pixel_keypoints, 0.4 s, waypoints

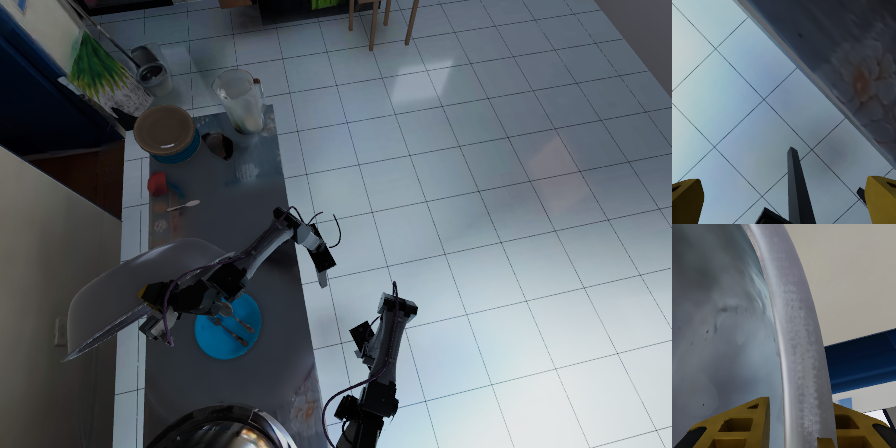R -486 184 812, -99 -9 5, 2 -63 -78, 15. L 55 577 928, -21 67 71, -86 -47 19, 77. Camera 1302, 0 -38 -93

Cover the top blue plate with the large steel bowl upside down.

R372639522331631523327629535 L530782500503782501535813499
